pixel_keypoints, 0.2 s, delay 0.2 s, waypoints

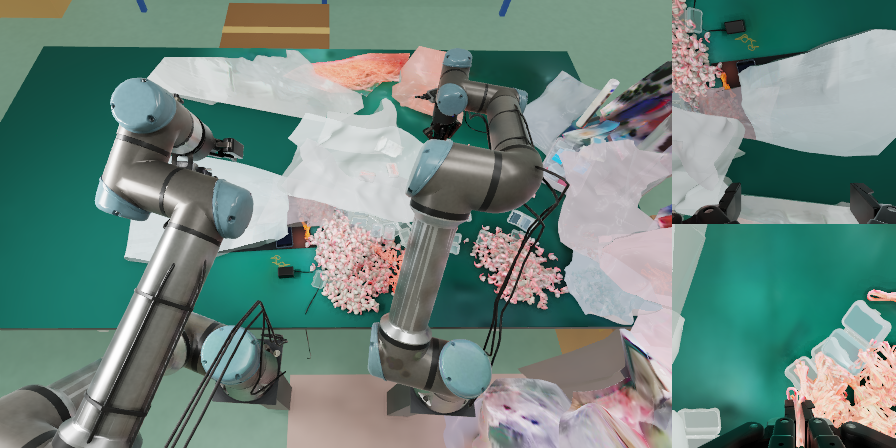R 342 -261 1289, 4 61 79, 92 -32 20, 8. L -264 -149 836, 1 5 100, -100 -5 1, 87. Camera 1078, 2 -49 -87

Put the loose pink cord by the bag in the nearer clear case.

R621396442613438449616433450 L359377500354396500405400500
